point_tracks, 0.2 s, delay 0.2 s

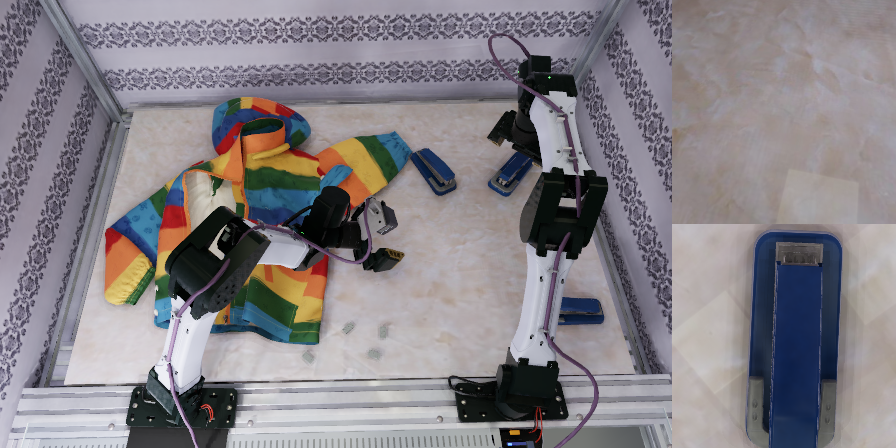R 405 -161 1064, 18 30 94, 79 53 -32, 79. L 123 28 1018, 91 5 40, 18 85 -50, 84. Camera 953, -1 -49 -87
0: (528.8, 124.5, 0.952)
1: (498.2, 141.0, 1.080)
2: (538.7, 162.2, 1.049)
10: (342.8, 234.9, 0.969)
11: (400.1, 258.9, 0.992)
12: (388.5, 216.5, 1.044)

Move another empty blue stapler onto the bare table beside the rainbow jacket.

0: (529.5, 134.8, 1.000)
1: (500.9, 149.0, 1.128)
2: (539.1, 171.0, 1.095)
10: (342.8, 234.9, 0.969)
11: (400.1, 258.9, 0.991)
12: (388.5, 216.4, 1.044)
